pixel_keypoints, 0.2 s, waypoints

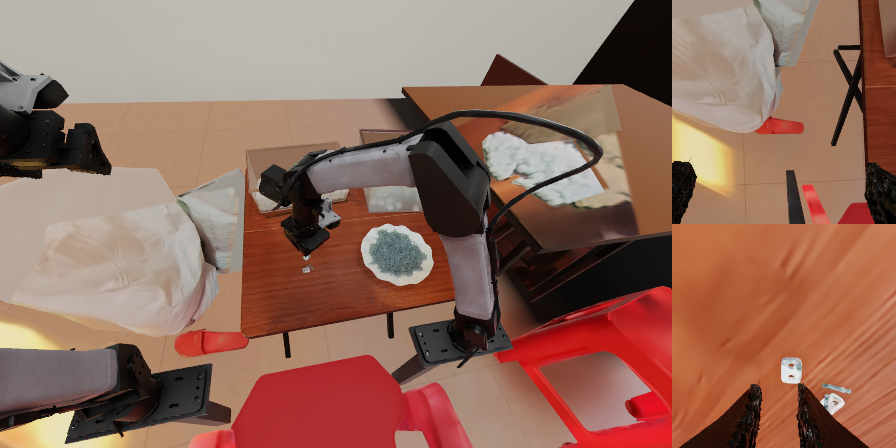R -80 66 650, -12 63 77, 73 58 -36, 23. L -402 -84 385, -12 24 96, 99 -8 15, 94. Camera 577, 7 -64 -77

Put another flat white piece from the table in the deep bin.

R470501522464536520477553514 L141342499
